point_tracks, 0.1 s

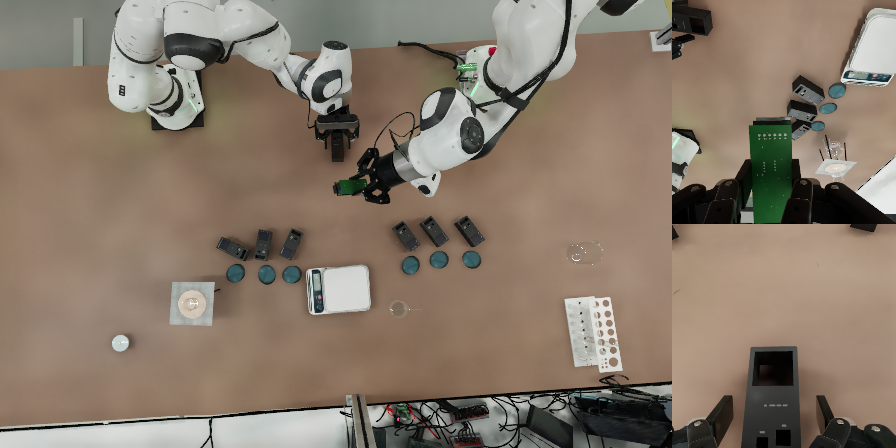R 4 -255 1540, 1 66 75, -100 3 -1, 74. L 50 -95 1159, -60 22 77, 22 97 -10, 35. Camera 1525, 0 -11 -99
0: (336.9, 116.2, 1.450)
1: (351.6, 146.1, 1.541)
2: (323.0, 146.9, 1.540)
10: (389.8, 171.0, 1.066)
11: (358.8, 196.3, 1.156)
12: (353.9, 175.1, 1.161)

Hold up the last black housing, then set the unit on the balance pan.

0: (336.5, 115.3, 1.448)
1: (351.4, 145.3, 1.538)
2: (322.7, 146.2, 1.537)
10: (389.8, 171.0, 1.067)
11: (357.2, 189.6, 1.158)
12: (355.4, 181.8, 1.160)
